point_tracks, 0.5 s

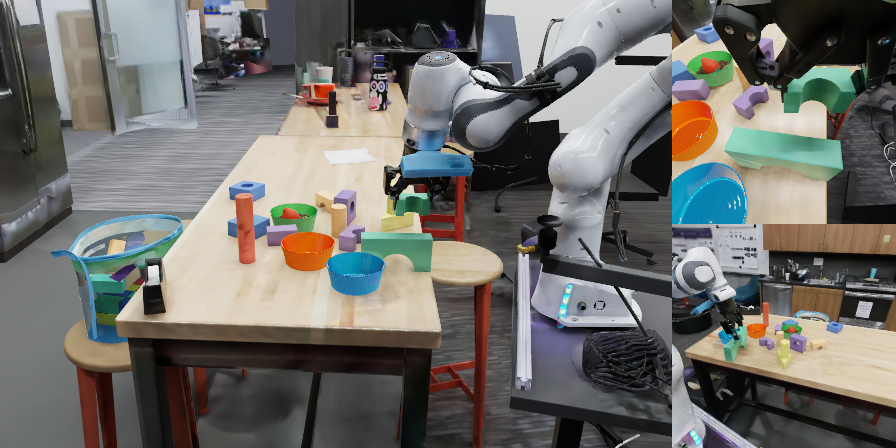R 165 -40 1321, -6 78 63, 99 -2 13, 70. Camera 569, 0 -93 -36
0: (419.9, 159.5, 1.246)
1: (391.5, 206.2, 1.316)
2: (431.5, 205.5, 1.327)

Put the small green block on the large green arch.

0: (401.6, 170.9, 1.210)
1: (386.6, 219.2, 1.282)
2: (409.8, 219.5, 1.281)
